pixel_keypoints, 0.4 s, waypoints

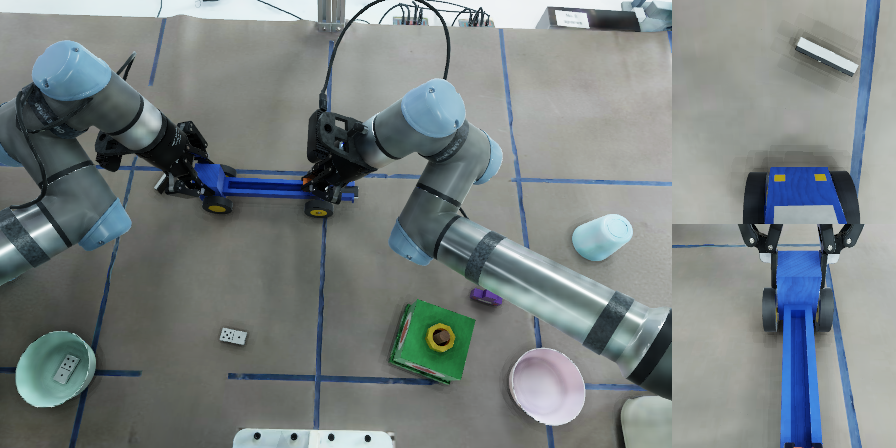R -50 -76 811, -61 26 75, 3 -94 35, 14. L -236 -83 812, 33 36 87, 3 -93 37, 47. Camera 807, 1 -35 -94

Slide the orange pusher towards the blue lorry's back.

R519404501478447505478432499 L331385500375424491374443510
